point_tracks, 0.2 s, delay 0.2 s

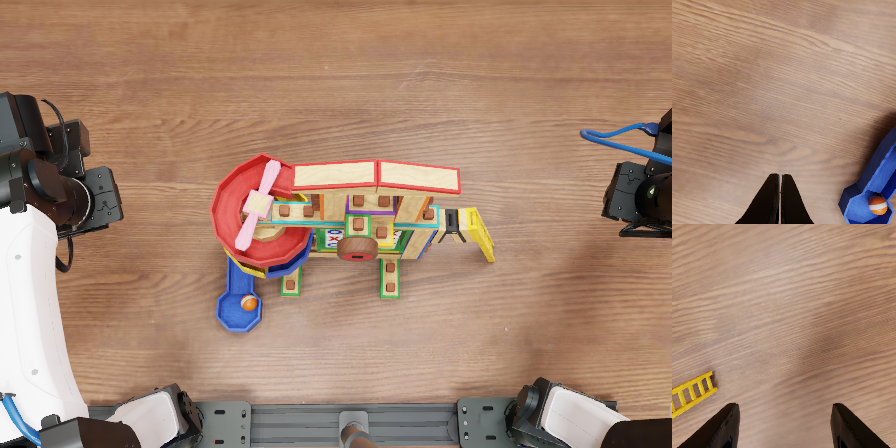R 378 -30 735, 8 0 100, 96 27 -8, 44. L -307 -20 732, -6 3 100, 96 -27 7, 3. Camera 910, 2 -31 -95
0: (675.0, 195.8, 0.615)
1: (602.4, 194.0, 0.737)
2: (651.9, 207.3, 0.732)
10: (58.3, 201.7, 0.612)
11: (107.0, 206.2, 0.732)
12: (89.6, 210.8, 0.731)

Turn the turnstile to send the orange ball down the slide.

0: (674.8, 195.7, 0.615)
1: (602.1, 194.1, 0.737)
2: (651.9, 207.4, 0.732)
10: (51.4, 202.6, 0.606)
11: (98.0, 204.4, 0.727)
12: (80.9, 209.4, 0.725)
